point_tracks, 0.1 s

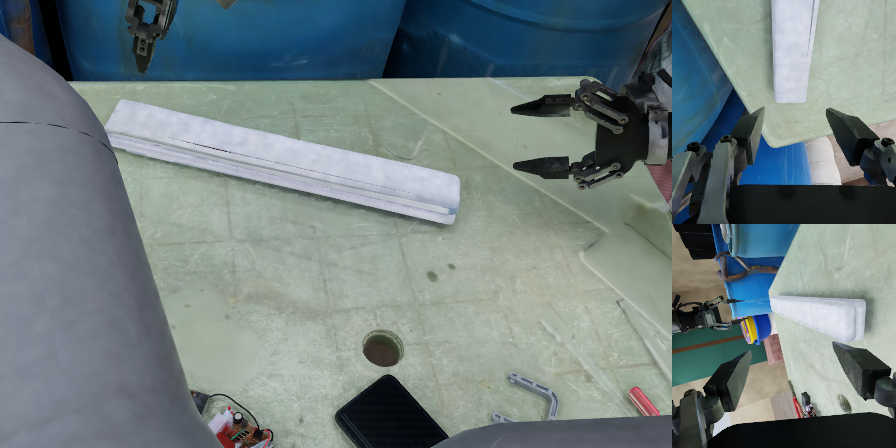R 199 -92 821, -96 -1 28, 21 66 72, 80. L -200 -191 822, -31 56 77, -19 76 -63, 59. Camera 700, 14 -61 -78
0: (637.2, 136.4, 0.788)
1: (517.3, 103.5, 0.785)
2: (520.2, 171.5, 0.858)
10: (167.4, -43.9, 0.730)
11: (139.5, 70.9, 0.797)
12: (164.5, 26.5, 0.847)

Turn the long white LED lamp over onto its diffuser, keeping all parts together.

0: (637.8, 138.0, 0.789)
1: (517.9, 105.3, 0.788)
2: (521.3, 173.3, 0.860)
10: (166.6, -46.1, 0.729)
11: (138.6, 69.3, 0.796)
12: (164.0, 24.4, 0.846)
